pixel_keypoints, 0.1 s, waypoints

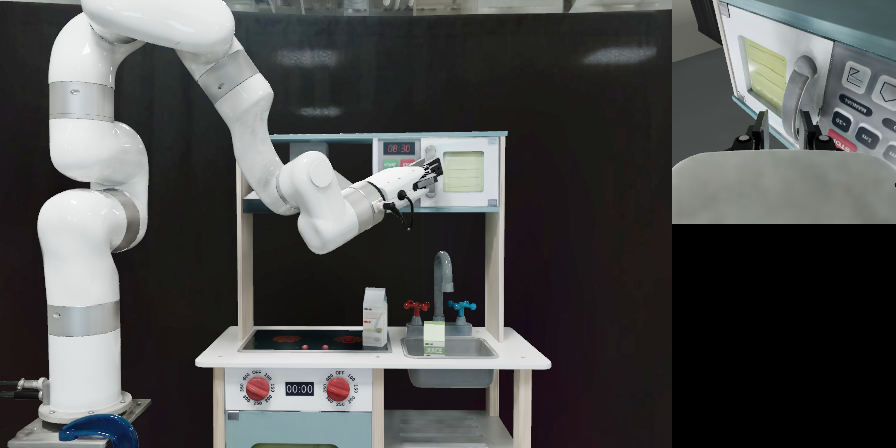R 167 -101 1096, 71 -40 58, -65 -3 76, 27. Camera 269, -1 -100 -4

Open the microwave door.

R552452480608414481584417485
